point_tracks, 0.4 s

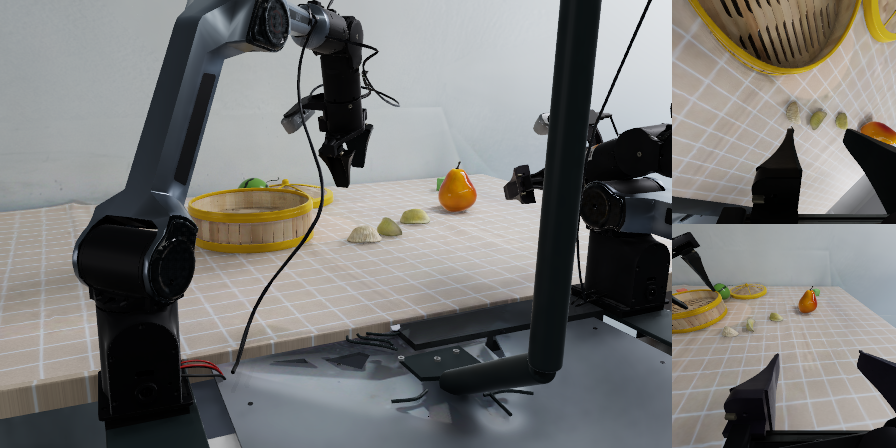R 313 -57 927, -30 16 94, 94 -13 32, 100. L 22 -89 991, 10 84 53, 38 -53 76, 64. Camera 293, 0 -97 -25
0: (592.7, 168.0, 0.814)
1: (505.6, 191.7, 0.907)
2: (569.9, 182.8, 0.946)
10: (342.3, 101.4, 0.927)
11: (358.1, 158.8, 1.023)
12: (339.9, 182.2, 0.959)

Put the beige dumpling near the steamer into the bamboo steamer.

10: (355.3, 122.4, 0.947)
11: (368.0, 181.3, 1.037)
12: (351.8, 202.1, 0.968)
